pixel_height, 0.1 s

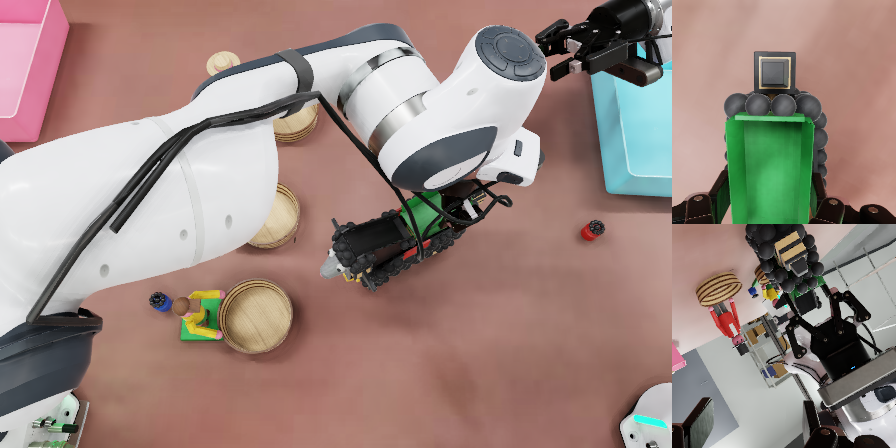R 299 639 504, -87 11 -47, 36 -50 -79, 63. L 138 725 310, -4 100 -1, 47 1 -88, 55. Camera 896, -2 93 36, 100 2 0

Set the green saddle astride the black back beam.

R541066257500500500499 L435206171500500500460
